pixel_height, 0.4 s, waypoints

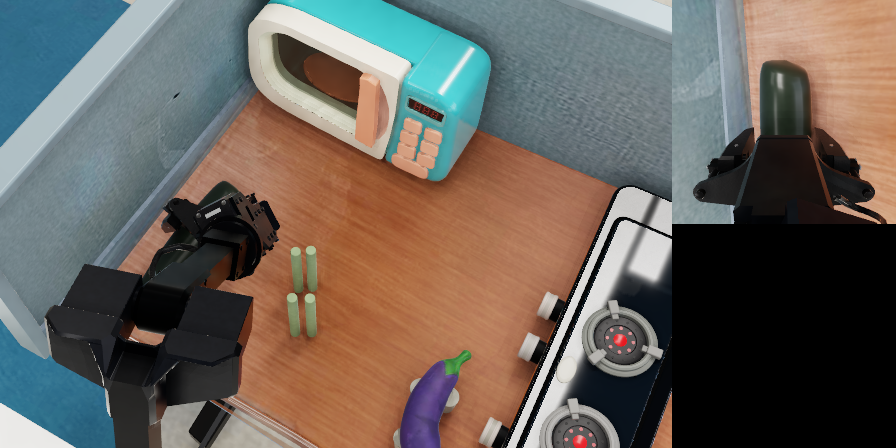R -136 828 441, -39 84 37, 70 54 -46, 55. Camera 857, 0 87 49, 100 0 0

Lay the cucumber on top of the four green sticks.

R197242031500499500501
